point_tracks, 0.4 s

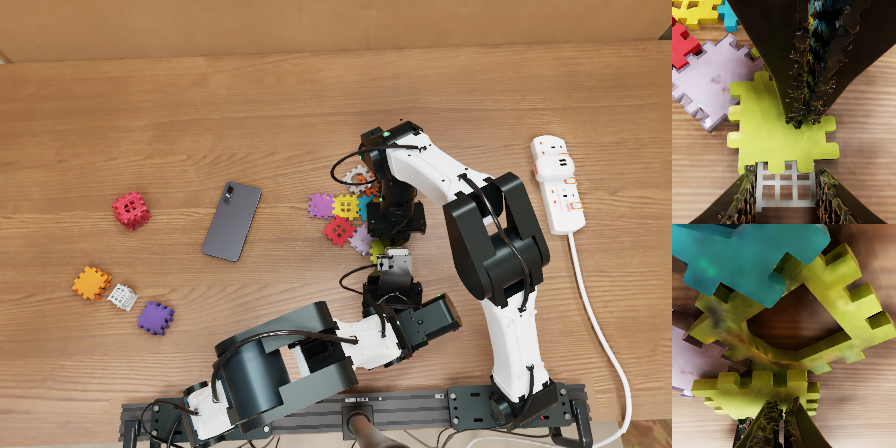R 102 44 918, 1 70 71, 100 0 -2, 0. L 95 92 914, 0 -50 87, 100 -1 0, 27. Camera 908, -1 -33 -94
0: (394.7, 200.7, 0.833)
1: (384.5, 247.0, 0.918)
2: (395.1, 247.1, 0.918)
10: (393.0, 314.6, 0.810)
11: (398.7, 272.5, 0.914)
12: (373.9, 272.8, 0.914)

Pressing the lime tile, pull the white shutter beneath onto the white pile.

0: (394.2, 201.0, 0.838)
1: (385.1, 247.3, 0.924)
2: (395.5, 247.2, 0.923)
10: (393.9, 327.5, 0.801)
11: (398.1, 284.1, 0.906)
12: (376.3, 284.3, 0.906)
